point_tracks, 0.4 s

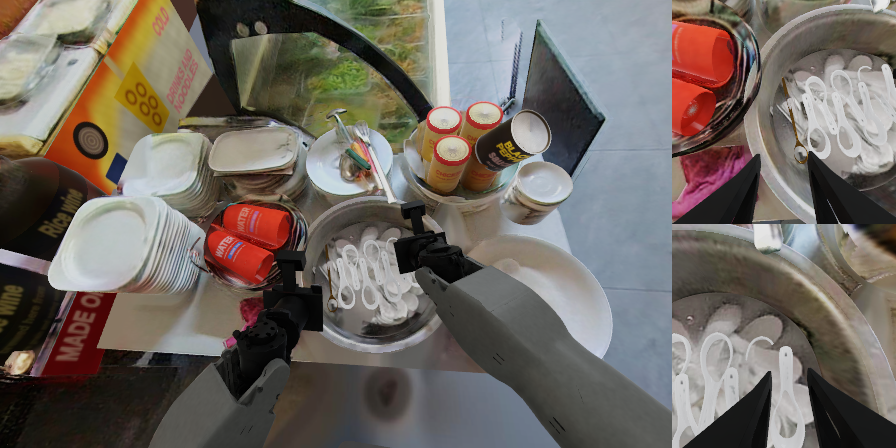R 172 48 671, 2 -11 99, 98 -22 -4, 32. L -57 129 579, 18 -20 96, 98 3 -18, 42. Base. Camera 737, -14 -43 -89
0: (426.8, 256.9, 0.551)
1: (400.3, 247.7, 0.672)
2: (422.9, 242.8, 0.669)
10: (286.4, 320.9, 0.464)
11: (322.4, 290.5, 0.574)
12: (292.2, 288.3, 0.585)
base: (0.000, 0.000, 0.000)

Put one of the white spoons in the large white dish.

0: (427.7, 256.0, 0.560)
1: (401.4, 247.1, 0.681)
2: (423.6, 242.5, 0.679)
10: (286.3, 320.9, 0.464)
11: (322.3, 290.5, 0.574)
12: (292.2, 288.3, 0.585)
